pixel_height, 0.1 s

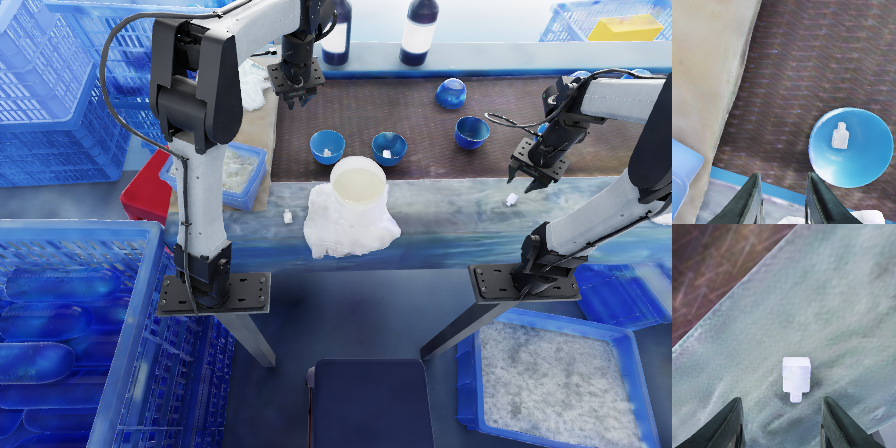R 436 636 482, -2 100 1, 79 3 -62, 40. L -74 540 619, -11 97 20, 93 3 36, 23. Camera 688, 2 87 50, 100 -3 0

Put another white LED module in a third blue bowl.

R520186048497501498500 L255092174507492502499
